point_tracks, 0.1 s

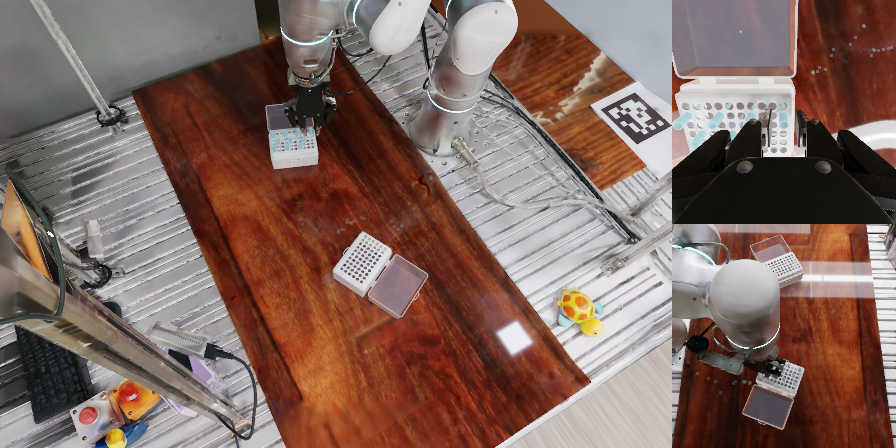R -63 -237 1157, -2 45 89, 99 -12 8, 23. Camera 1001, 2 -45 -89
0: (309.5, 96.6, 1.050)
1: (302.4, 130.7, 1.155)
2: (319.4, 128.9, 1.159)

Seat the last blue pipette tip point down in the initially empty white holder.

0: (306.8, 90.8, 1.030)
1: (298.6, 126.2, 1.135)
2: (315.7, 124.6, 1.139)
